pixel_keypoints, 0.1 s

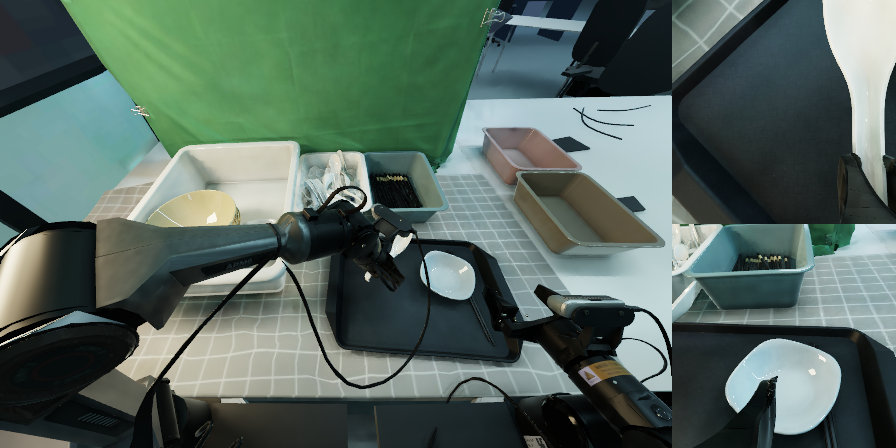R 331 127 416, -5 -47 88, 100 -1 5, 100. L 96 89 502, 35 37 86, 66 56 -51, 13. Camera 545, -2 -66 -75

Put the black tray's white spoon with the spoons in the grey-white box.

R744699500 L516483552532511564524505545
